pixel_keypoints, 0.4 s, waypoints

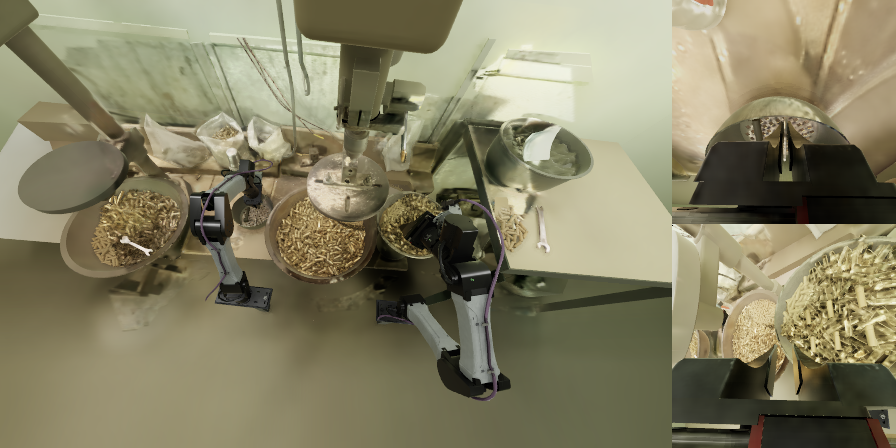R 225 13 699, -20 -52 83, 83 35 42, 23. L -372 -87 1047, -6 17 98, 100 2 6, 5. Camera 939, 5 -46 -89

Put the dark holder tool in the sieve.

R591541499565501497576510502 L414462499423474498421474499
